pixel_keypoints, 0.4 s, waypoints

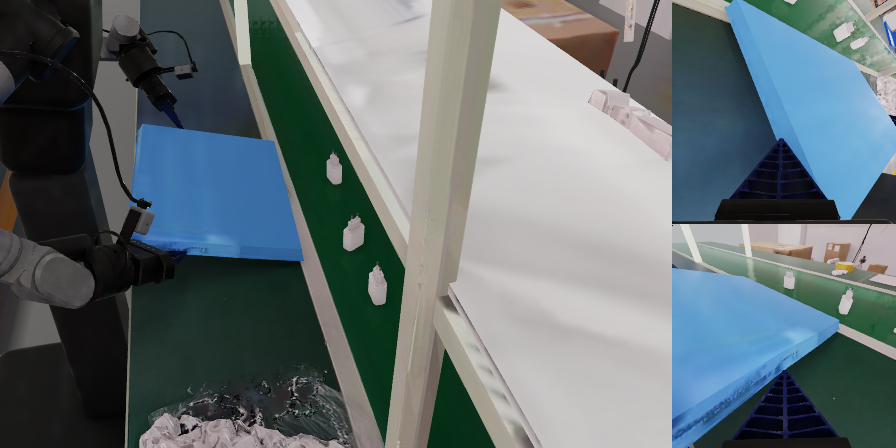R -297 57 1225, 49 -20 85, 86 27 -43, 0. L -398 -248 1636, 61 79 -3, 3 -6 -100, 0. Camera 843, 1 -82 -58

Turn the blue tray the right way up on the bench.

R290544485336510481344513480 L309281479337335477339337478
